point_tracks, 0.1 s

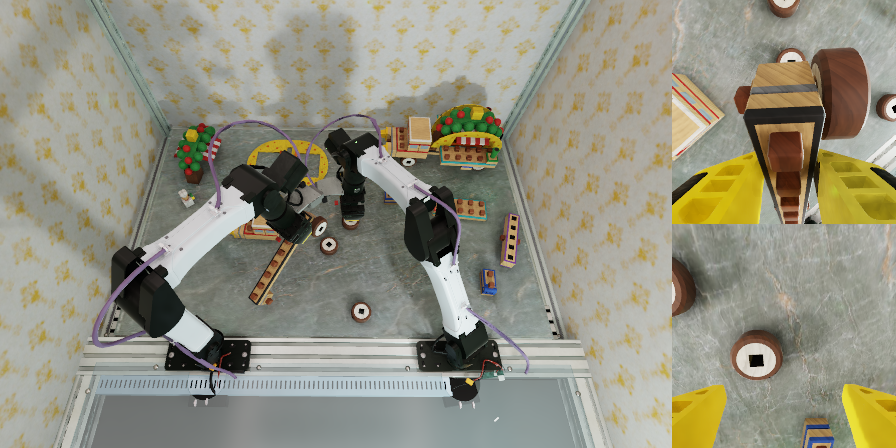R 37 -62 1040, -7 43 90, -8 -90 43, 78. L -93 14 873, 25 34 91, 74 53 -41, 31. Camera 954, 1 -49 -87
0: (354.0, 179.0, 0.932)
1: (350.9, 217.6, 1.019)
2: (347.6, 187.2, 1.061)
10: (276.5, 210.8, 0.764)
11: (304.3, 235.9, 0.862)
12: (289.1, 224.2, 0.883)

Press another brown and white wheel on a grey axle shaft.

0: (355.1, 184.7, 0.940)
1: (355.0, 225.0, 1.019)
2: (351.3, 195.8, 1.068)
10: (276.5, 210.8, 0.764)
11: (299.6, 232.2, 0.869)
12: (293.7, 227.7, 0.877)
